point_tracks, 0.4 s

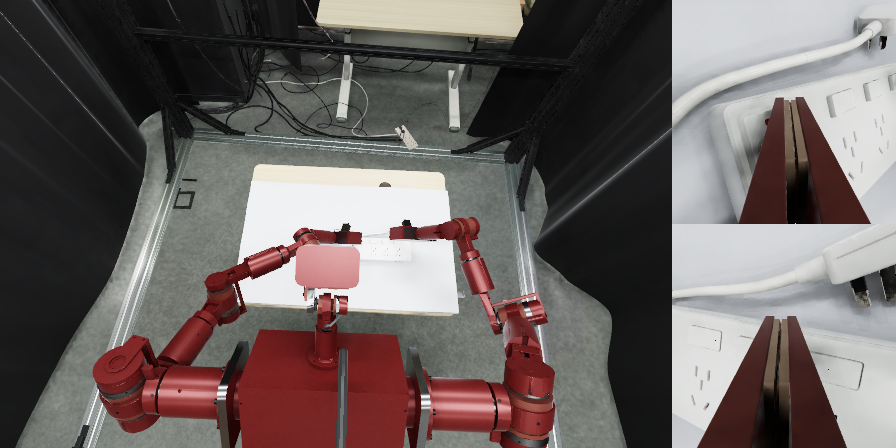R 216 45 1343, -43 9 90, 90 8 42, 0. L 77 57 1356, 64 7 76, 77 -4 -64, 0. Camera 1296, 0 -42 -91
0: (416.0, 234.2, 1.235)
1: (393.2, 236.2, 1.339)
2: (397.8, 236.5, 1.348)
10: (336.1, 238.1, 1.264)
11: (359.3, 239.5, 1.349)
12: (354.9, 239.5, 1.362)

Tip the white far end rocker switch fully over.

0: (416.0, 237.0, 1.251)
1: (393.4, 238.8, 1.355)
2: (398.0, 239.1, 1.363)
10: (334.1, 237.1, 1.249)
11: (357.3, 239.0, 1.336)
12: (352.9, 239.0, 1.348)
